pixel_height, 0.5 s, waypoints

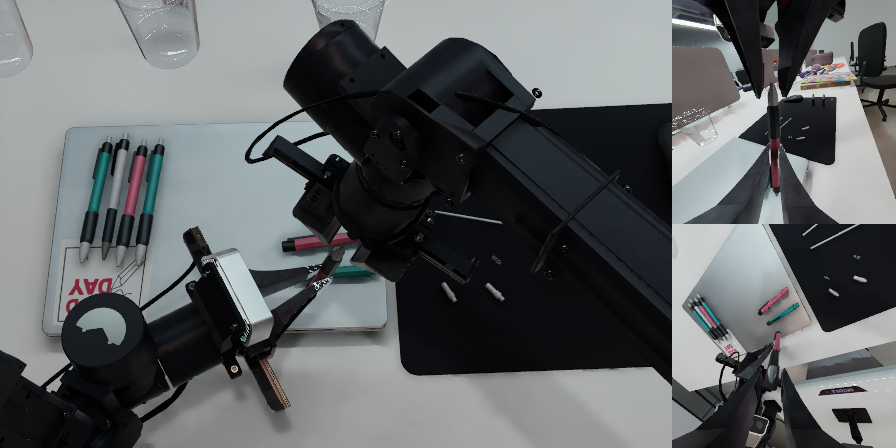R -8 676 312, -25 97 8, 83 25 -50, 22. L -35 744 312, 87 4 48, 47 18 -86, 9. Camera 849, -2 90 44, 100 2 0

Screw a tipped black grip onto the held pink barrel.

R440249144478602494495 L279251106522502570491
